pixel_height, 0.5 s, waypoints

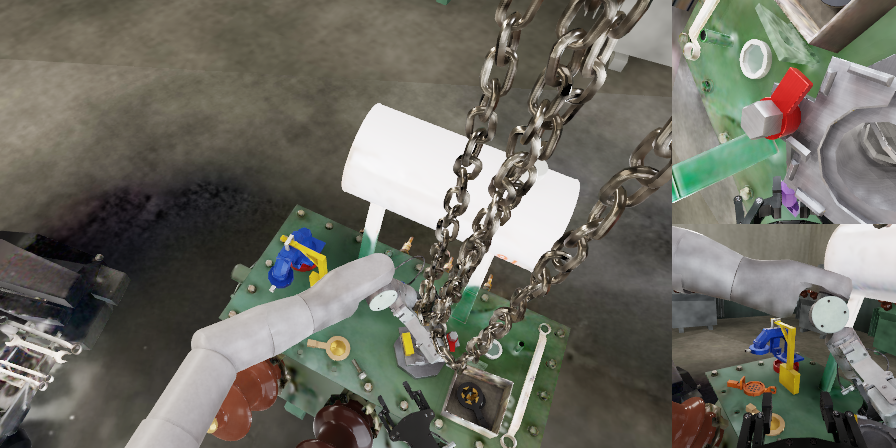R 110 916 181, -47 -6 88, 88 -9 47, 46. L 232 1066 402, 61 78 8, -69 58 -43, 15. Camera 1107, 0 86 52, 100 0 0

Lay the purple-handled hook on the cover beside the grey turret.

R397397191500500500499 L438306076500501501485
